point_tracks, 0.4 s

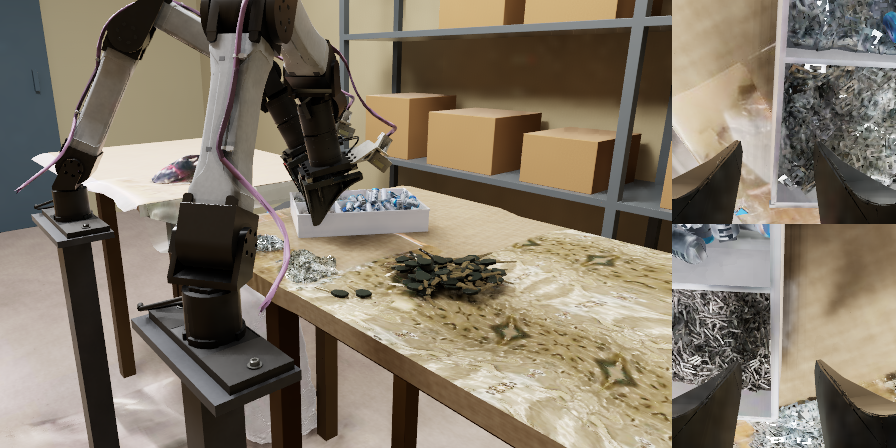R -33 -18 969, 20 90 39, 19 35 -91, 39. L -61 -72 1128, 45 85 29, 21 22 -95, 39. Camera 310, 0 -96 -29
0: (302.5, 149.8, 0.922)
1: (315.0, 208.3, 0.996)
2: (320.4, 219.4, 0.941)
10: (279.0, 138.2, 1.093)
11: (308.8, 191.9, 1.100)
12: (304.3, 187.5, 1.156)

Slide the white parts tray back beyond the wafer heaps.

0: (302.2, 148.7, 0.921)
1: (314.8, 207.6, 0.994)
2: (320.1, 218.4, 0.939)
10: (278.6, 136.8, 1.089)
11: (308.9, 190.4, 1.097)
12: (304.2, 185.8, 1.153)
